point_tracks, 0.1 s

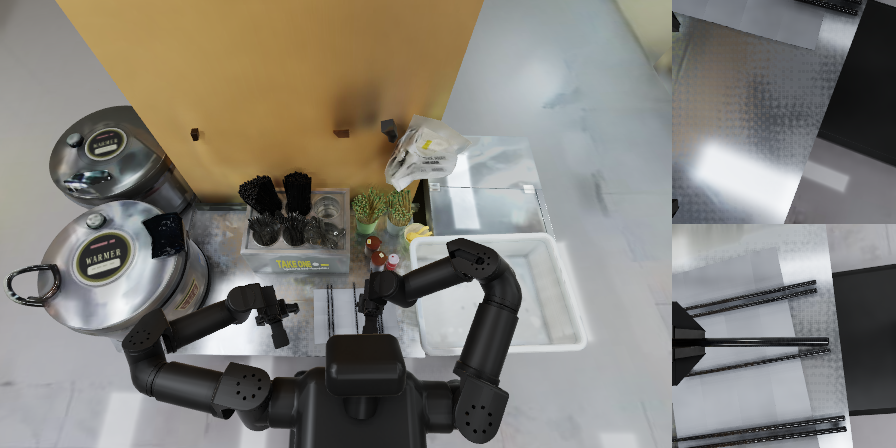R 113 303 1221, 1 44 90, -99 -11 6, 6. L -198 330 1238, 2 44 90, -94 31 -13, 107. Camera 1380, -2 -44 -90
0: (371.3, 302.7, 1.114)
1: (372.3, 311.3, 1.221)
2: (364.7, 310.3, 1.222)
10: (273.8, 309.8, 1.130)
11: (262.6, 323.6, 1.230)
12: (297.1, 311.2, 1.246)

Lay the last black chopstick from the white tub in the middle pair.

0: (360.4, 309.0, 1.153)
1: (361.5, 316.3, 1.260)
2: (356.0, 316.5, 1.260)
